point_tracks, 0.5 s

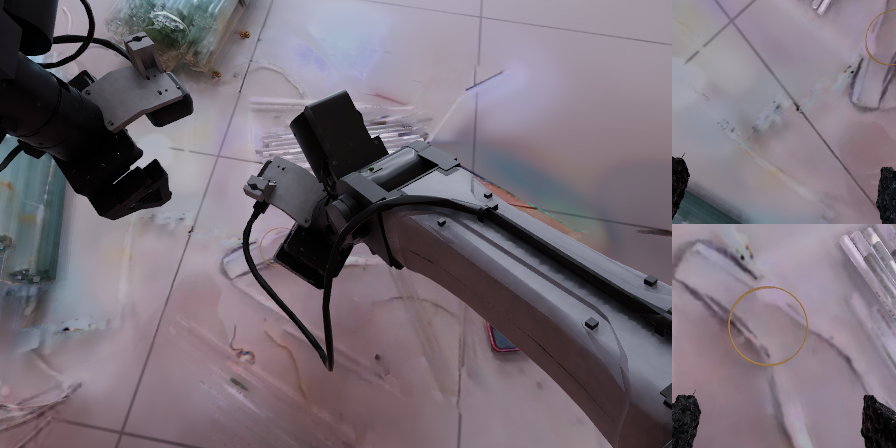R -35 16 551, -37 18 91, 46 -81 35, 80. L -215 -62 470, 14 21 97, 62 74 -26, 93. Camera 581, 2 -42 -91
0: (345.3, 218.3, 0.442)
1: (289.1, 270.0, 0.534)
2: (327.2, 205.2, 0.569)
10: (51.5, 116.1, 0.354)
11: (164.9, 204.4, 0.455)
12: (111.9, 130.7, 0.484)

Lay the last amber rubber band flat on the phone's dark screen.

0: (308.1, 202.6, 0.456)
1: (282.1, 273.9, 0.546)
2: (317.2, 210.8, 0.586)
10: (-70.2, 124.8, 0.305)
11: (92.2, 219.7, 0.404)
12: (30.4, 145.2, 0.436)
